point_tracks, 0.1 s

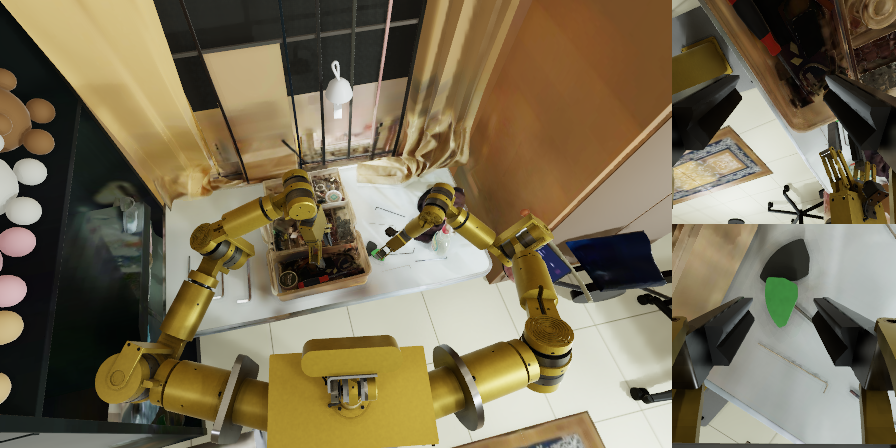R 173 97 1383, -25 33 91, 71 -58 40, 50. L -34 96 1208, 16 53 83, 26 -84 48, 67. Camera 1322, 0 -49 -87
0: (396.5, 241.4, 1.273)
1: (377.1, 256.7, 1.369)
2: (389.9, 245.0, 1.397)
10: (317.6, 235.2, 1.108)
11: (329.1, 242.4, 1.229)
12: (321.5, 266.5, 1.187)

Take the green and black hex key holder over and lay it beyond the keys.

0: (397.4, 242.1, 1.284)
1: (378.0, 257.6, 1.378)
2: (390.5, 245.2, 1.408)
10: (317.7, 235.2, 1.108)
11: (329.2, 242.4, 1.229)
12: (321.4, 266.7, 1.187)
